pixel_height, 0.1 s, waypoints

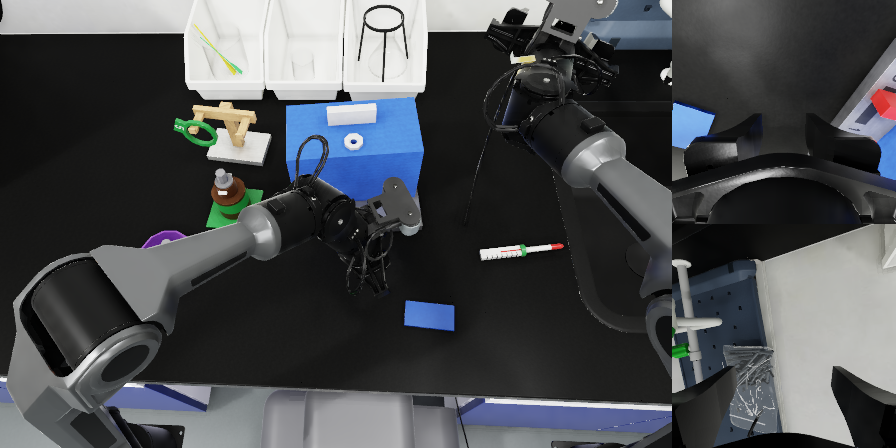R 278 422 526, 39 27 88, -89 -13 43, 85. L 30 648 300, 31 94 15, -36 -3 93, 36. Camera 697, -4 87 48, 100 4 0

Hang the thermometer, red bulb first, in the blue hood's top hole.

R554030276500500500501 L389249059500500499499
